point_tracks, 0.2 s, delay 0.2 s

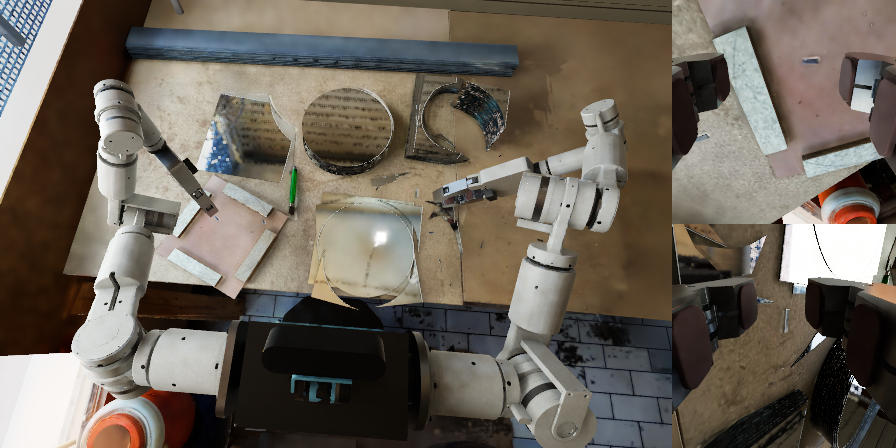R 340 -79 1119, -74 23 63, -67 -25 -70, 51. L -420 -77 1070, 1 37 93, 67 69 -28, 102. Camera 1088, 1 -31 -95
0: (477.3, 188.9, 1.043)
1: (445.4, 202.8, 1.144)
2: (435.3, 196.3, 1.094)
10: (185.5, 180.5, 0.959)
11: (212.5, 212.7, 1.053)
12: (190.6, 186.6, 1.087)

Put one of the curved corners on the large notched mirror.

0: (476.6, 189.5, 1.048)
1: (444.9, 203.4, 1.149)
2: (434.8, 196.9, 1.099)
10: (185.6, 180.6, 0.959)
11: (212.6, 212.8, 1.053)
12: (190.6, 186.7, 1.087)
